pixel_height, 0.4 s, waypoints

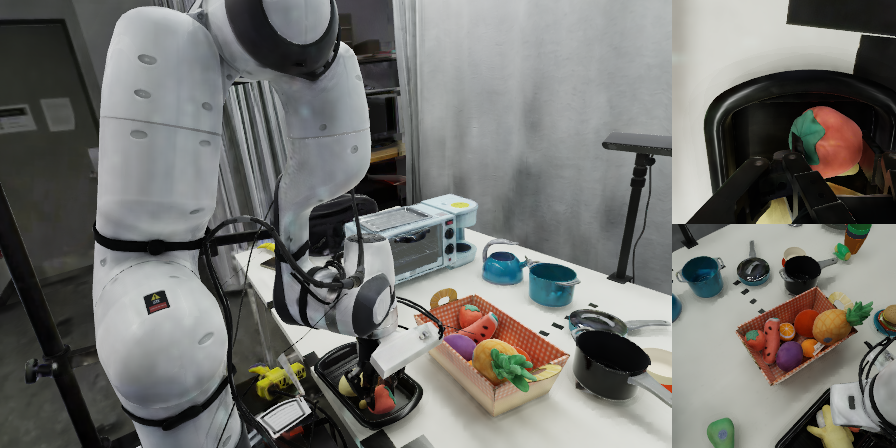R 13 573 567, -2 100 -2, -84 -3 -54, 43. Camera 614, -4 33 94, 99 13 0

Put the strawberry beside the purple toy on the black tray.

R387394040502501498460
